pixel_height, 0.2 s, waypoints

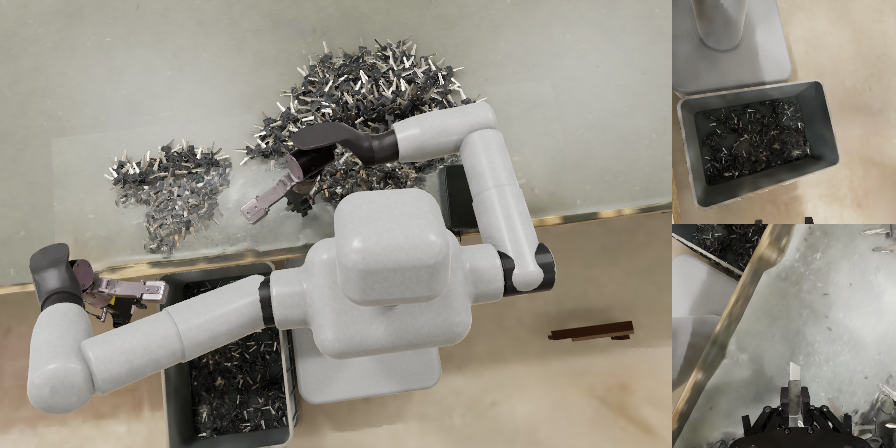R -98 1280 279, -21 97 -16, -59 0 81, 11. L -451 1288 21, 24 93 -29, -5 -28 -96, 41. Camera 1350, 0 98 18, 100 0 0

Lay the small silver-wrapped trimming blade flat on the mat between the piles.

R286205057503496496489 L138316062500500500501
